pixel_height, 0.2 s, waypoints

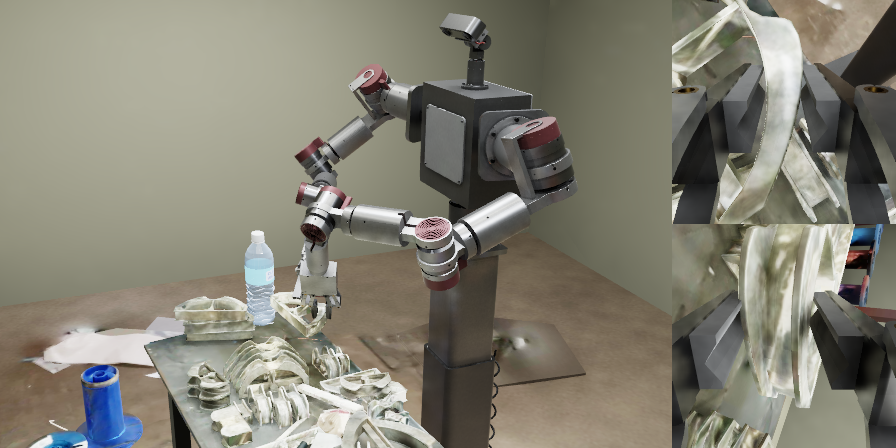R -94 840 1735, -23 48 -85, -17 -88 -45, 35. L -34 830 1645, 3 83 56, 100 2 -7, 21. Camera 966, 0 34 94, 100 0 0

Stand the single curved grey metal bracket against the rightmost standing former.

R299300125500500500465 L322312137500500500522
